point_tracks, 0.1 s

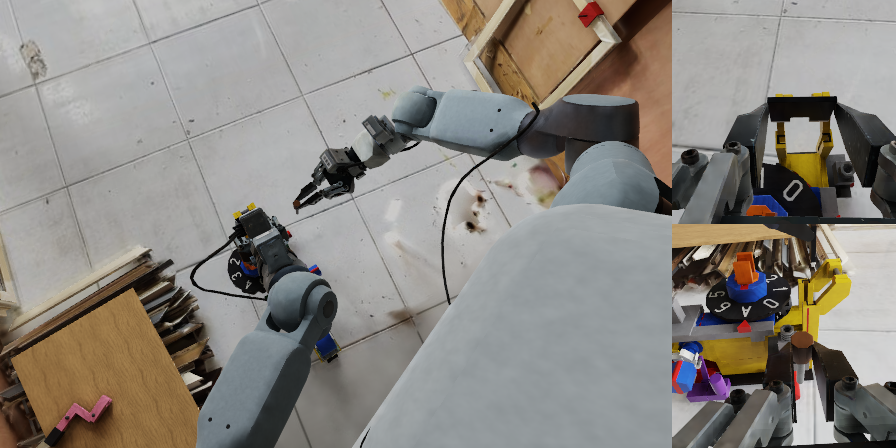R -75 -41 1112, -78 57 26, -50 -82 28, 13. L -170 -9 1054, -41 -44 80, 86 -47 18, 42. Camera 1181, 0 -32 -95
0: (345.3, 168.7, 1.081)
1: (302.9, 210.5, 1.107)
2: (294.9, 197.2, 1.116)
10: (267.0, 248.5, 0.958)
11: (262.2, 211.5, 1.060)
12: (233.4, 226.7, 1.048)

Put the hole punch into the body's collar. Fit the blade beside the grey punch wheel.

0: (345.7, 168.0, 1.081)
1: (301.6, 207.0, 1.109)
2: (296.8, 199.0, 1.115)
10: (270.4, 249.6, 0.981)
11: (255.9, 219.3, 1.080)
12: (247.1, 224.4, 1.077)
